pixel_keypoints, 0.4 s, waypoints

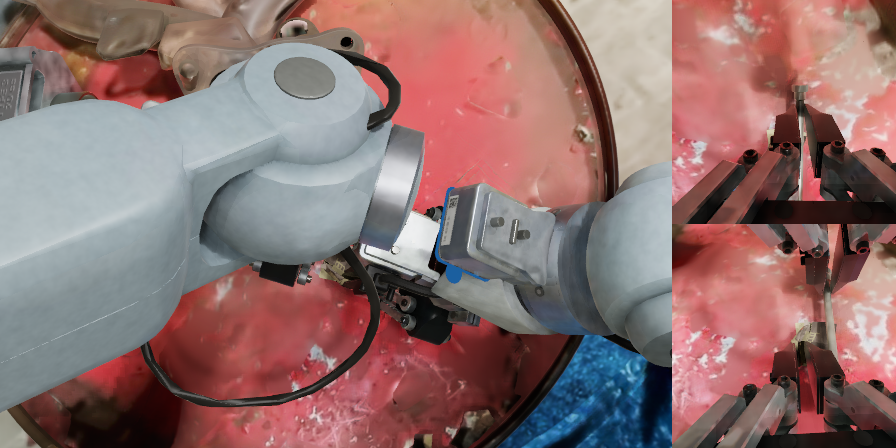R 13 43 699, -56 8 83, 25 -94 25, 9. L -29 9 705, -2 14 99, 27 -95 14, 7. Camera 701, -15 -29 -94

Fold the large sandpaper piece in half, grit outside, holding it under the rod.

R617576500513600502519564498 L461492508468507506460543507
